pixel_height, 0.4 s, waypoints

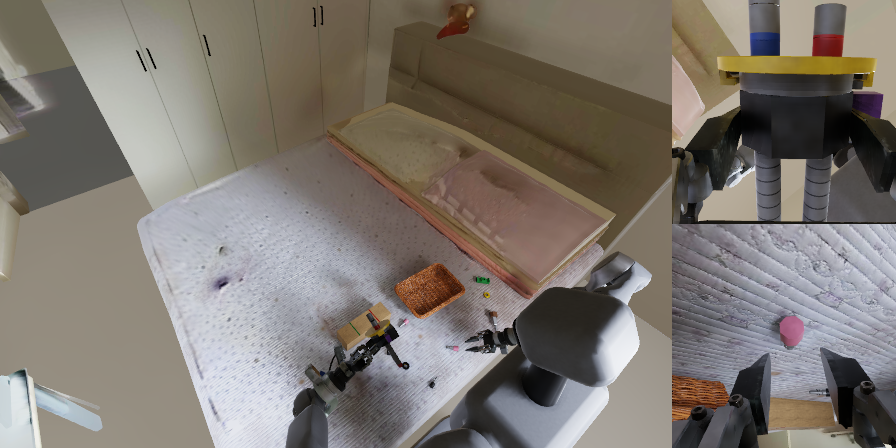R 559 1438 652, -67 73 13, -19 1 -98, 36. L 139 1033 491, 74 -39 55, 5 -79 -62, 64. Camera 1495, 0 73 69, 100 0 0

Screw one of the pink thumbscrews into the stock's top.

R467346052500500500501 L381339463500500500480
